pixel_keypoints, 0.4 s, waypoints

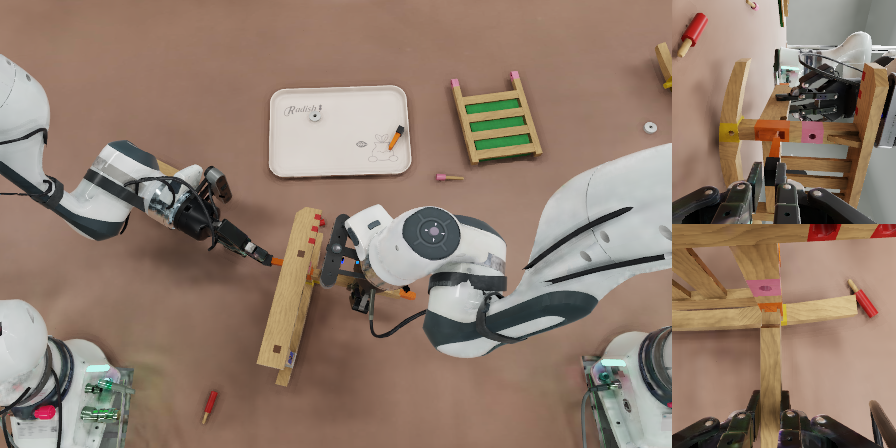R 38 108 977, -23 28 93, 23 -92 33, 16. L -144 60 994, 86 49 -13, 4 -33 -94, 12. Camera 1034, -2 -35 -94

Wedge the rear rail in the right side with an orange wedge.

R540568500519595503521579497 L371502497424548503424551491
